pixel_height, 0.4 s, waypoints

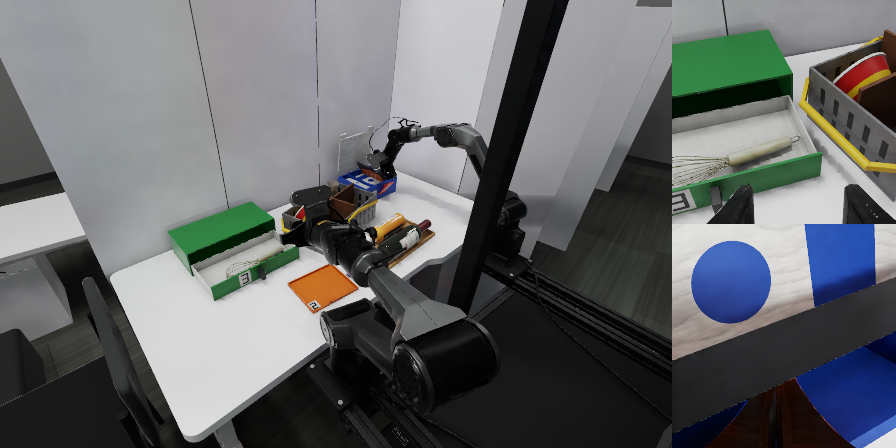R 181 605 1309, -24 90 37, -47 -44 76, 0. L -69 417 630, -37 41 83, 91 0 41, 34. Camera 662, 0 54 84, 100 0 0

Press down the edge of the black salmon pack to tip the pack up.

R381173072496501497500 L305227245500500500501
